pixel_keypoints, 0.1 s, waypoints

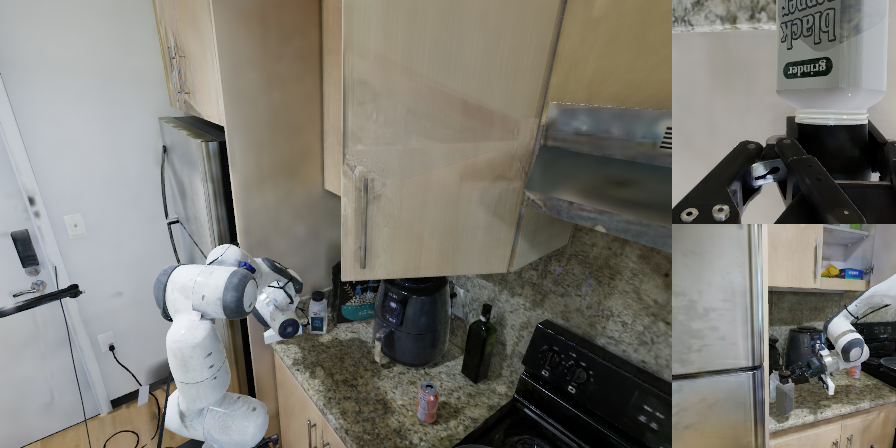R -262 301 1432, -34 -4 94, -93 16 -33, 48. Camera 1048, 0 -92 -40

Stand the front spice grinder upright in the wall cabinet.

R438624492435611488428614497
